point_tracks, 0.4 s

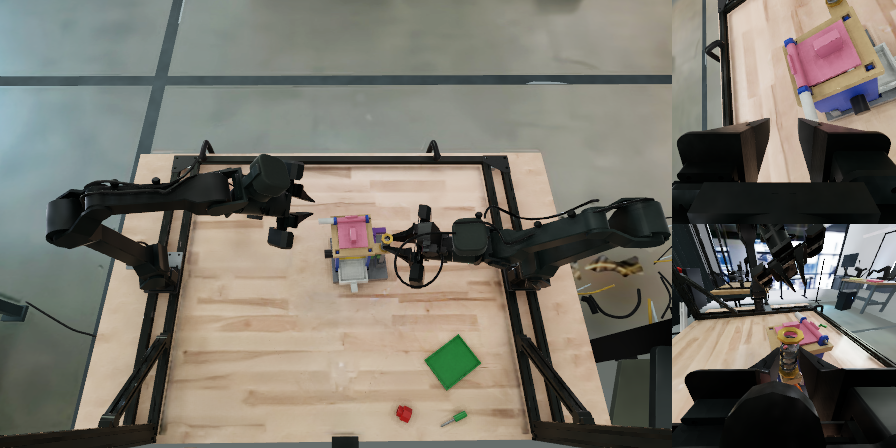R 121 45 926, -95 -8 31, 21 -89 41, 20. L -59 -38 912, 67 5 74, -15 99 7, 23. Camera 1027, 1 -42 -91
0: (441.9, 248.4, 0.889)
1: (387.2, 251.4, 0.918)
2: (389.8, 235.6, 0.935)
10: (268.0, 202.5, 0.823)
11: (308.6, 216.5, 0.913)
12: (311.4, 197.9, 0.910)

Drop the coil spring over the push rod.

0: (441.8, 248.5, 0.890)
1: (386.7, 254.2, 0.916)
2: (390.2, 233.2, 0.938)
10: (268.0, 202.5, 0.823)
11: (308.6, 216.7, 0.914)
12: (311.4, 197.8, 0.911)
